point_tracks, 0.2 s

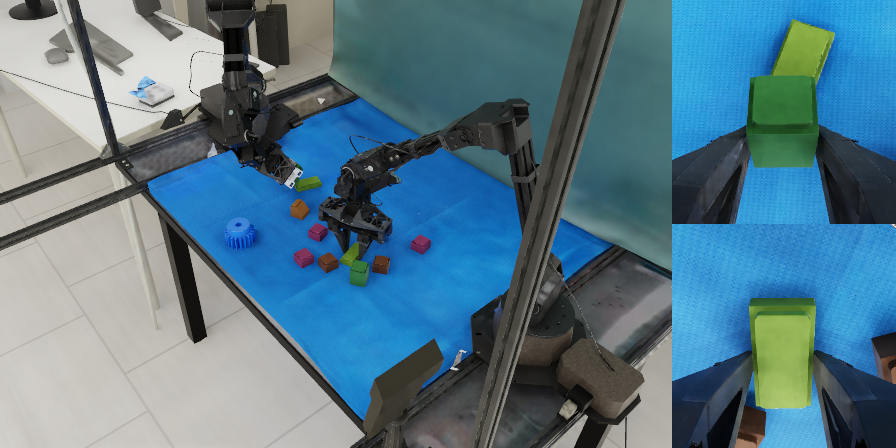R 38 57 1296, 1 76 65, 85 33 -40, 31. L -112 -119 1438, 43 26 86, 69 53 -50, 31. Camera 891, 0 -77 -64
0: (354.7, 206.9, 1.219)
1: (343.8, 246.8, 1.307)
2: (364.5, 255.2, 1.286)
10: (261.0, 155.1, 1.334)
11: (295.3, 178.7, 1.425)
12: (281.4, 168.3, 1.451)

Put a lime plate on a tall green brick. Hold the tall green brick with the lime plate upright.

0: (354.8, 206.8, 1.219)
1: (346.9, 248.0, 1.304)
2: (361.5, 254.0, 1.289)
10: (272.8, 145.1, 1.332)
11: (301.7, 175.0, 1.421)
12: (292.4, 167.6, 1.441)
